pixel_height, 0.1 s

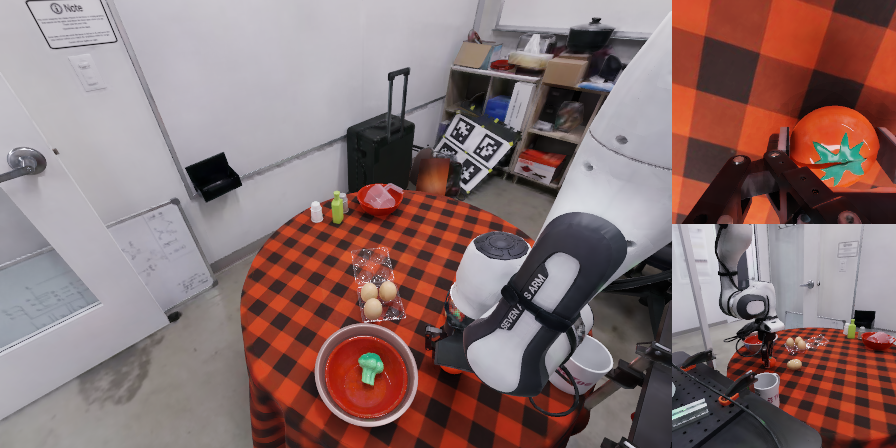R 220 650 322, -1 100 0, -96 -1 27, 60. Camera 674, -3 63 78, 100 5 0

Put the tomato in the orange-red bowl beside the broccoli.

R454349082499502499460
